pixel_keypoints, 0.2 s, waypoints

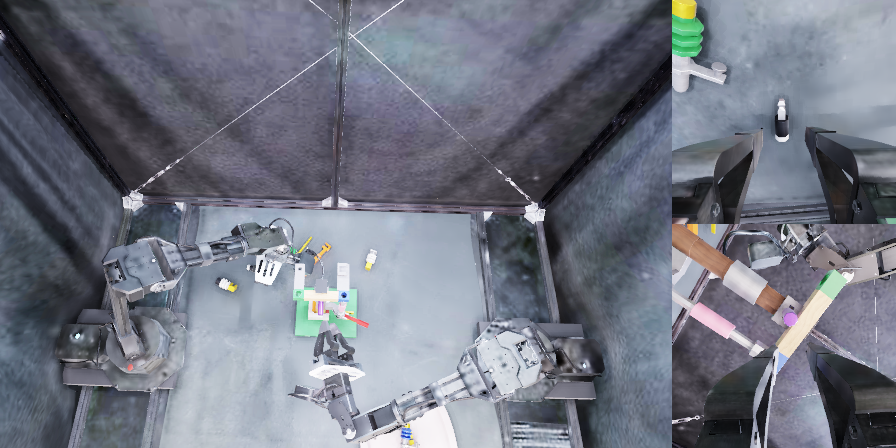R -17 226 1035, -24 -80 55, -57 -34 -75, 21. L -197 110 1269, -28 36 89, -20 88 -42, 32. Camera 1256, 3 -42 -90

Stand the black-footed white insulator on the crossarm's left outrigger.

R506734500499656502486650497 L433541503423574504427551501
